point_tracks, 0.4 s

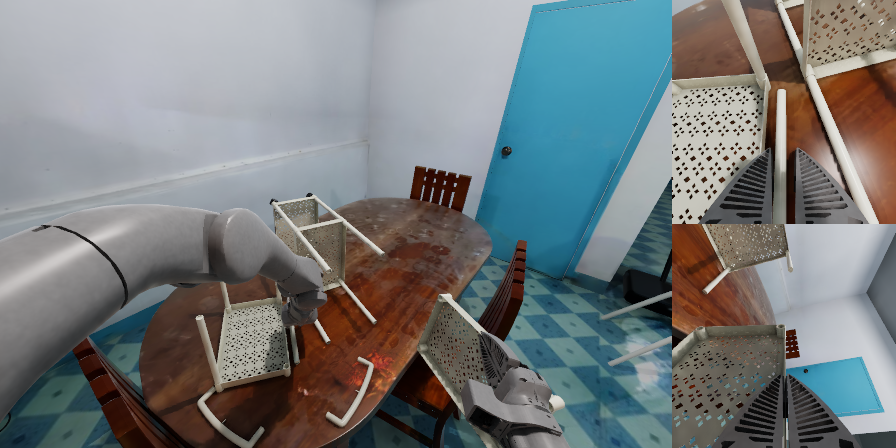R 325 247 586, 16 -33 93, 23 -90 -36, 2. L -140 331 898, -24 56 80, 96 0 29, 28. Base. Camera 729, 1 -89 -45
0: (510.8, 388.2, 0.474)
1: (484.1, 342.3, 0.590)
2: (488.6, 334.5, 0.582)
10: (298.4, 313.2, 0.802)
11: (301.0, 323.1, 0.905)
12: (286.5, 324.6, 0.891)
base: (0.000, 0.000, 0.000)

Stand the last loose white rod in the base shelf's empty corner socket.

0: (510.8, 388.3, 0.474)
1: (484.3, 341.9, 0.589)
2: (488.4, 334.9, 0.582)
10: (298.1, 314.9, 0.804)
11: (296.5, 325.0, 0.902)
12: (290.5, 325.6, 0.897)
base: (0.000, 0.000, 0.001)
